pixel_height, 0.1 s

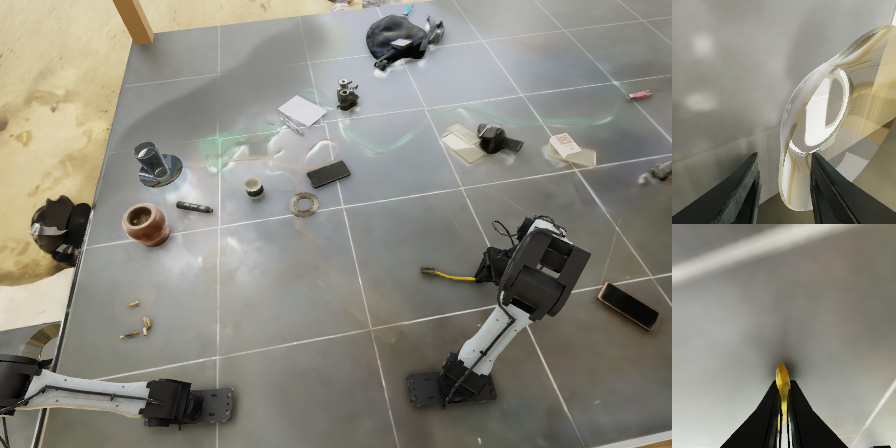R 377 931 416, -39 92 2, -10 -2 -99, 8. L -810 1019 201, -6 83 56, -16 -56 81, 37. Camera 1047, -2 84 54, 100 2 0

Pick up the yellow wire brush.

R480278116500500500492 L047369029501499502501
